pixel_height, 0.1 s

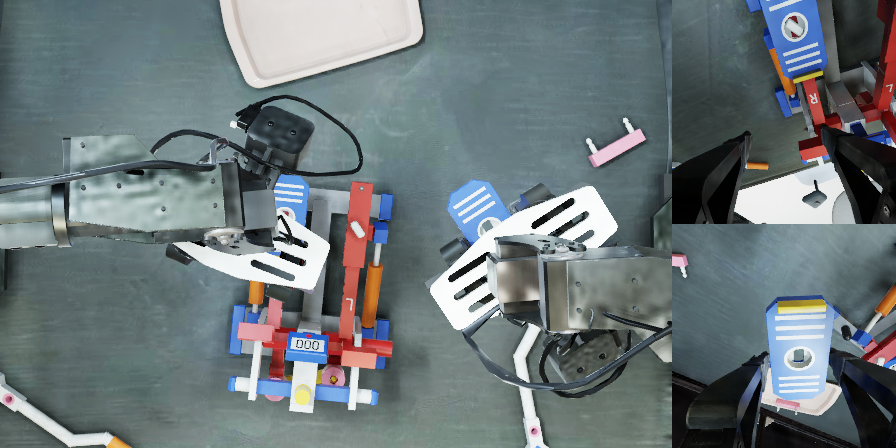R 154 682 17, 3 98 18, -84 12 -54, 45. L -80 713 -15, -3 98 -19, 93 -4 -36, 54. Camera 871, 2 100 3, 100 -2 0

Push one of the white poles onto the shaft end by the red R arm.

R450233195500500501489 L214293173502514500499
